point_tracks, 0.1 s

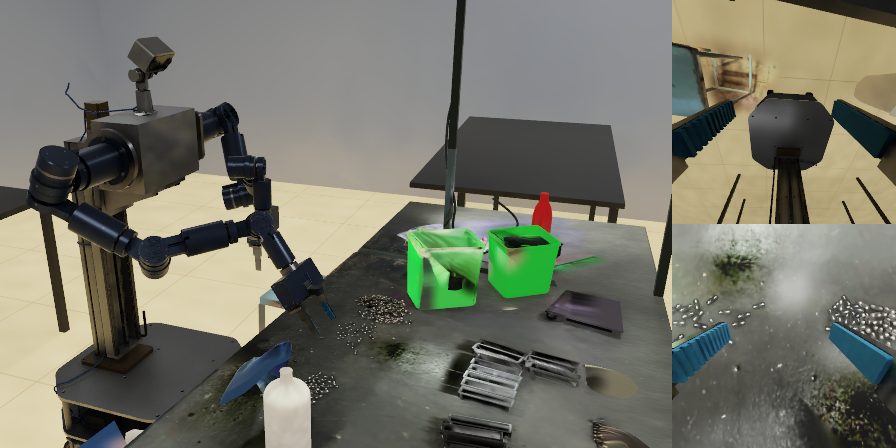R -33 257 1674, 52 85 6, -40 31 -86, 92. L -226 115 2037, -1 94 34, -28 32 -90, 92. Base. Camera 911, 0 -94 -34
0: (298.8, 283.8, 1.666)
1: (331.8, 313.5, 1.722)
2: (313.9, 332.5, 1.626)
10: (263.3, 224.7, 1.996)
11: (257.5, 267.2, 1.986)
12: (271.1, 254.0, 2.087)
base: (0.000, 0.000, 0.000)

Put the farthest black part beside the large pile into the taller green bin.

0: (298.8, 283.8, 1.666)
1: (331.8, 313.5, 1.722)
2: (313.9, 332.6, 1.626)
10: (263.2, 224.7, 1.997)
11: (257.6, 267.1, 1.987)
12: (271.0, 254.1, 2.087)
base: (0.010, -0.001, -0.001)
